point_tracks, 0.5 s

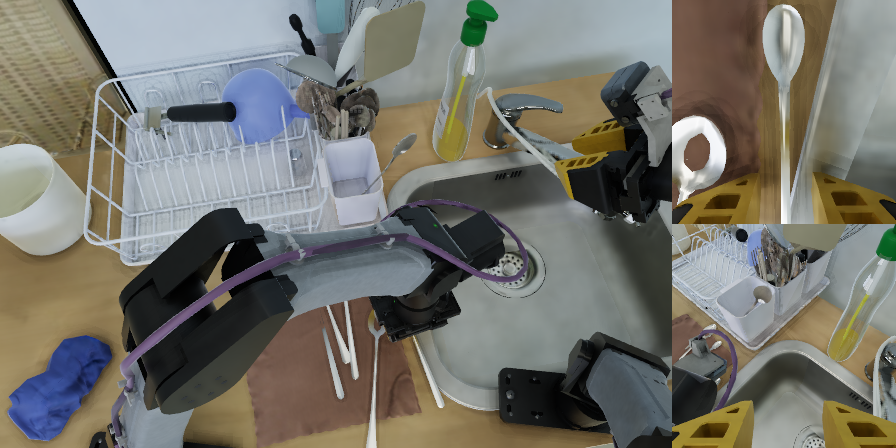R 250 -71 539, -63 -24 74, 65 -69 33, 30. L 104 141 729, 6 48 88, 95 -30 10, 22. Camera 882, -5 -48 -88
0: (708.2, 175.4, 0.450)
1: (562.7, 172.1, 0.530)
2: (586.5, 141.0, 0.547)
10: (416.0, 292.8, 0.624)
11: (423.4, 318.5, 0.731)
12: (395.8, 328.0, 0.727)

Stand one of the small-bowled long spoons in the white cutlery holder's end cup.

0: (708.1, 175.4, 0.450)
1: (562.7, 172.0, 0.531)
2: (586.3, 141.2, 0.547)
10: (414.1, 291.3, 0.613)
11: (416.7, 316.2, 0.721)
12: (403.1, 320.3, 0.720)
